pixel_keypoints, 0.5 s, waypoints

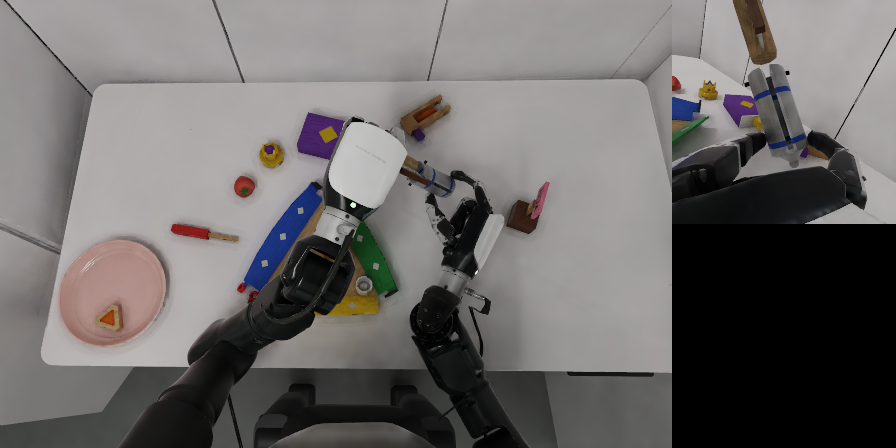R 180 -62 790, -55 -74 38, 75 -64 -16, 40, tips -12 123 171, -10 186 169, -14 119 104, -35 126 109, -55 129 107. L 58 -109 683, 3 -38 92, 55 -77 -33, 11, tips 2 134 171, 0 167 168, 10 120 106, 31 124 110, 49 127 105. Camera 849, -3 -32 -95

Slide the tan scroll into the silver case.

R652525500600452496610440504t500498500i500500500 L545427509544385511537402505i500500500
